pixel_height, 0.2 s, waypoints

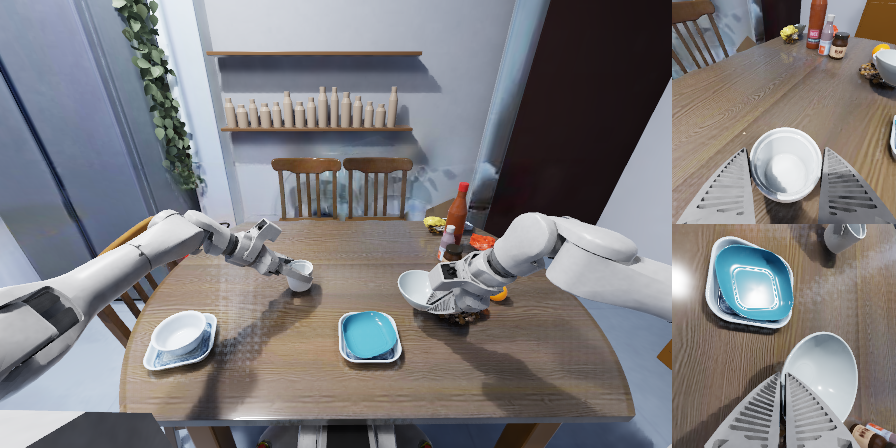R 240 501 503, -24 87 44, -6 -46 88, 4. L -112 519 673, 61 66 44, 59 -1 -81, 96. Base. Camera 592, 0 47 88, 100 0 0

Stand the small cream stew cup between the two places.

R432307092500500500496 L299272068500500500459 B500500500
